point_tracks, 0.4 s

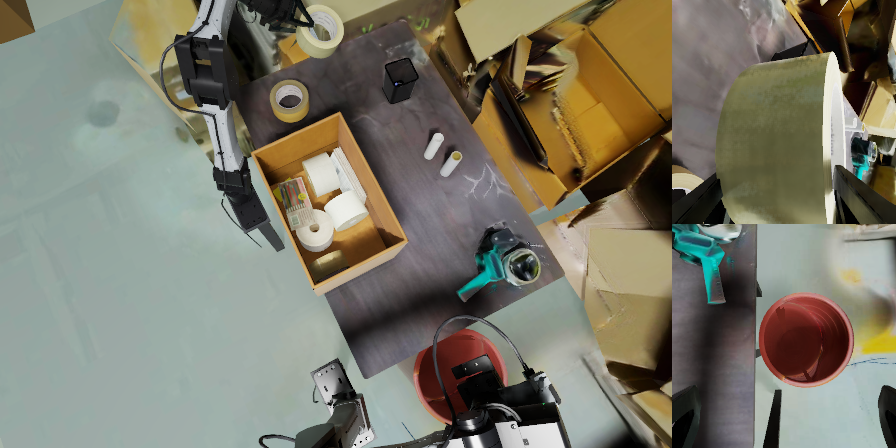R 282 296 694, 42 2 91, 45 87 -23, 98. L -83 -492 960, 77 20 60, 58 17 -80, 57. Camera 1047, 0 -24 -97
0: (489.0, 418.7, 0.586)
1: (476.0, 358.4, 0.708)
2: (511.7, 422.0, 0.681)
10: (259.2, -1.7, 0.887)
11: (310.7, 21.2, 0.929)
12: (294.8, 28.6, 0.990)

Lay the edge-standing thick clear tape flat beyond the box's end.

0: (489.0, 418.8, 0.586)
1: (476.0, 358.4, 0.708)
2: (511.6, 422.1, 0.681)
10: (289.5, 23.1, 1.000)
11: (329.7, 47.9, 1.050)
12: (323.0, 51.3, 1.080)
